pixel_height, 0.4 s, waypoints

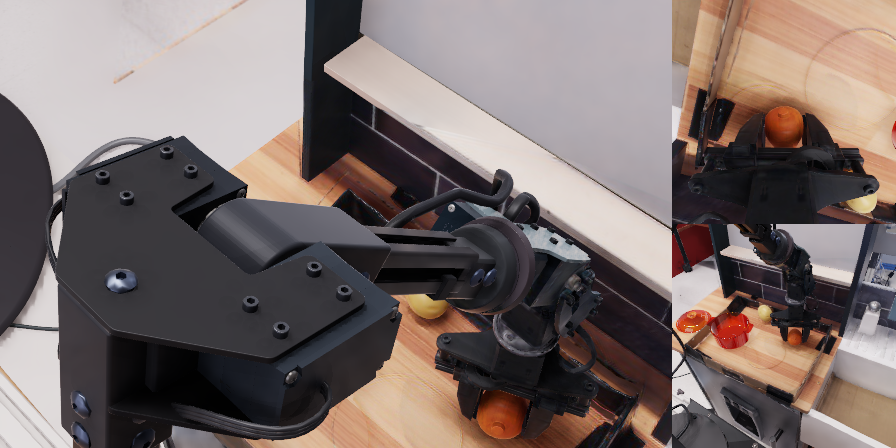R 110 570 298, 1 100 0, -93 0 36, 30. Camera 597, 0 79 62, 100 0 0

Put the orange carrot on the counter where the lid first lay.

R505408027500500500515
